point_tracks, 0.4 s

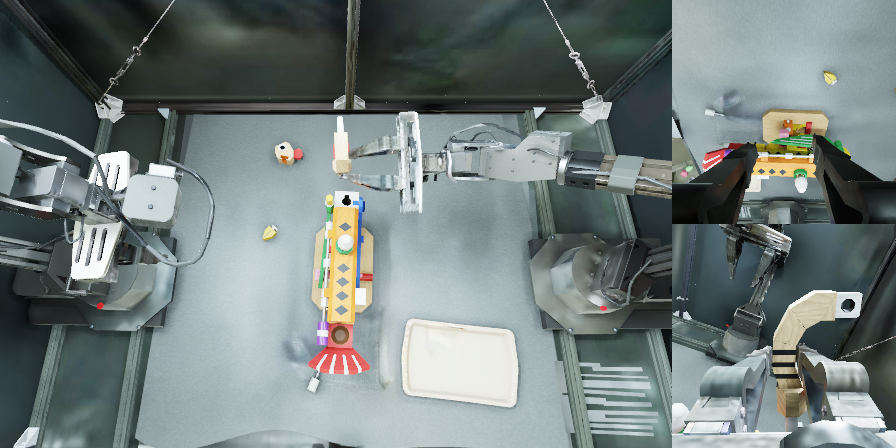R 18 -86 590, -100 6 1, -6 -100 -2, 20. L -240 21 535, 31 31 90, 1 -94 33, 39. Camera 828, 0 -32 -95
0: (427.5, 162.2, 0.589)
1: (348.4, 180.1, 0.590)
2: (347.0, 153.3, 0.589)
10: (81.6, 208.3, 0.428)
11: (163.2, 218.7, 0.545)
12: (156.5, 260.2, 0.526)

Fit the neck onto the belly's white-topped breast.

0: (428.6, 173.3, 0.604)
1: (350.7, 178.5, 0.605)
2: (350.9, 166.3, 0.610)
10: (81.6, 208.3, 0.427)
11: (163.3, 218.6, 0.545)
12: (156.6, 260.4, 0.525)
